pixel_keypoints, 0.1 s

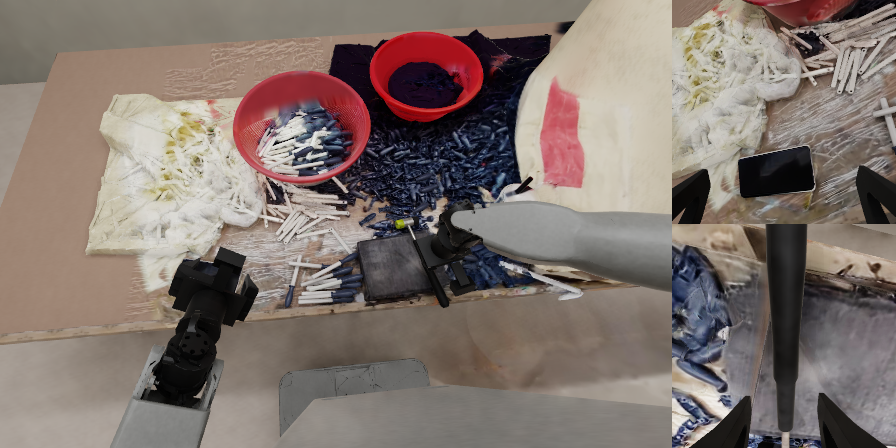R 231 84 790, 0 40 92, -95 28 -12, 41. L -213 90 621, -8 -44 89, 88 39 27, 89. Base. Head -6 66. Camera 841, 0 -41 -91

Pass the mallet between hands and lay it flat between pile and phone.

R610531523608551520582563519 L369638500413585499360557501 B500500500
